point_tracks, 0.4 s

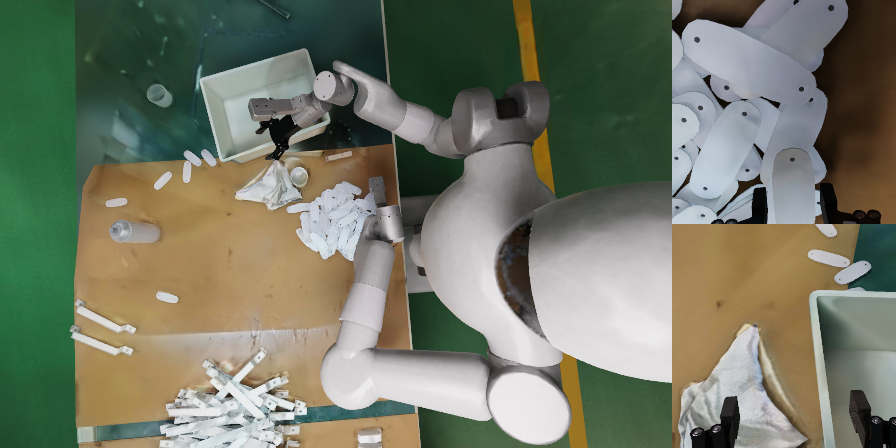R -194 -222 807, -75 32 58, -35 -93 5, 71. L 133 16 965, 0 6 100, 99 -17 1, 35. Camera 994, 0 -7 -100
0: (295.0, 120.9, 0.738)
1: (271.5, 158.7, 0.805)
2: (260.3, 128.5, 0.809)
10: (382.0, 227.2, 0.845)
11: (384.5, 227.6, 0.965)
12: (368.2, 230.4, 0.965)

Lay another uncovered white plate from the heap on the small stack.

10: (382.0, 227.1, 0.849)
11: (382.6, 228.1, 0.969)
12: (370.4, 230.2, 0.968)
